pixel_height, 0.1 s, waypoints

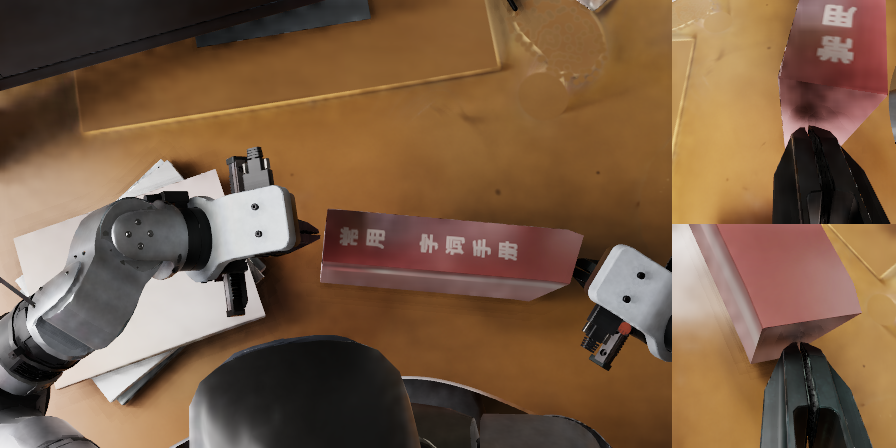R 205 830 94, -57 68 47, 52 -15 84, 0. L -22 821 122, 77 62 12, 14 1 -99, 0. Camera 965, 0 99 16, 100 0 0

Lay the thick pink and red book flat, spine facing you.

R559220155504492508500 L346210154497511493500
